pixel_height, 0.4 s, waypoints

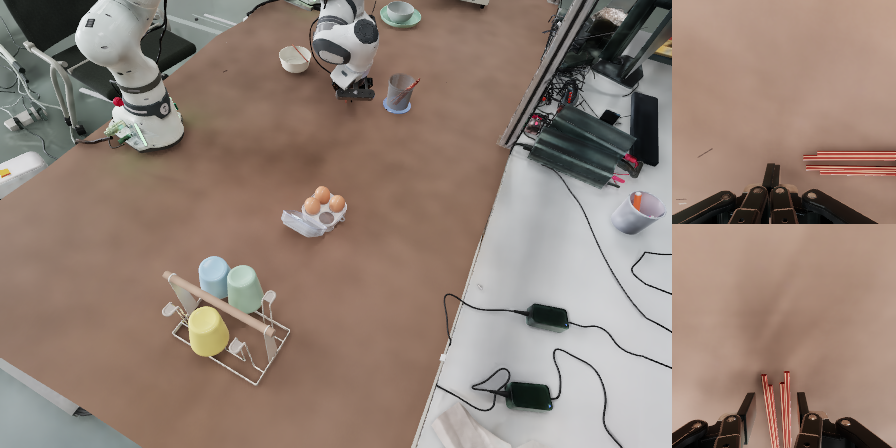R 100 850 1164, -4 90 44, -100 -1 -7, 39. L 86 838 1306, -1 100 6, 8 6 -100, 0. Camera 871, 5 82 58, 100 -6 0

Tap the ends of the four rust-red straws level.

R349095017500500499499 L346071025500500500500
